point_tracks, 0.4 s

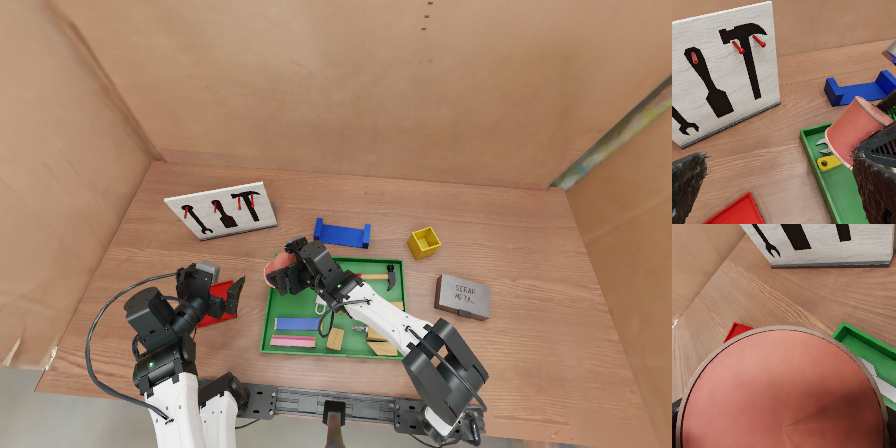R -146 129 776, -77 0 64, 61 -27 74, 78. L -271 122 683, 26 -54 80, 94 32 -9, 97. Camera 881, 1 -48 -87
0: (314.5, 276.5, 0.700)
1: (268.6, 278.6, 0.740)
2: (295.6, 264.4, 0.813)
10: (189.4, 314.5, 0.586)
11: (245.4, 283.2, 0.677)
12: (201.2, 266.7, 0.688)

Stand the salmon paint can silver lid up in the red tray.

0: (332.7, 271.8, 0.698)
1: (284.5, 268.4, 0.716)
2: (296.0, 265.0, 0.769)
10: (204.9, 313.6, 0.598)
11: (266.2, 295.3, 0.668)
12: (231.7, 263.4, 0.691)
